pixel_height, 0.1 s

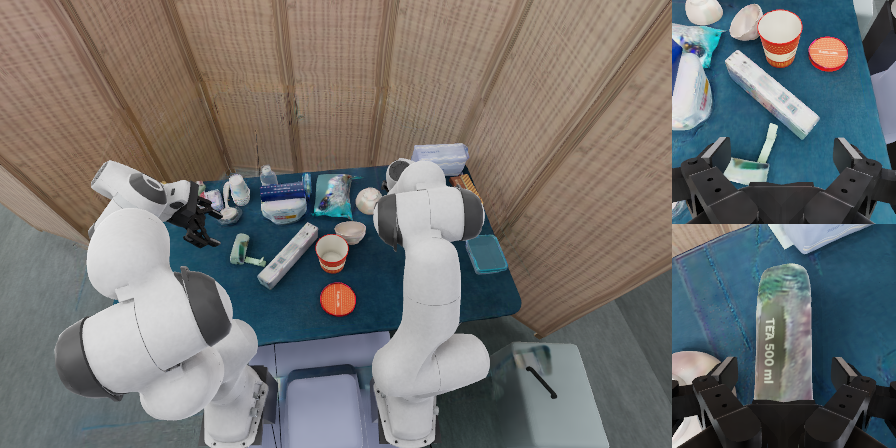R 257 1103 845, 18 89 42, 93 -1 -38, 79. L -335 879 540, 57 82 6, 10 0 -100, 85. Camera 1172, 1 84 54, 100 -1 0

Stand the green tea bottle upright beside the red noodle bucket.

R400194055501501501501 L218230293500500500500
